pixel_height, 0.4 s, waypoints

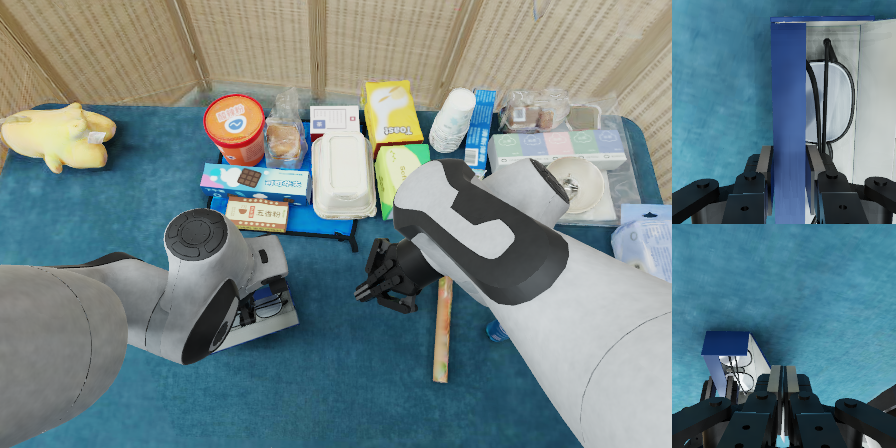R 62 703 162, -59 78 -22, 33 -2 -94, 1. L -148 798 173, 0 100 0, 32 -1 -95, 17. Camera 840, 2 93 37, 100 -2 0

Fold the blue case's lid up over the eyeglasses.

R371292148503501495499 L247297040500500500513
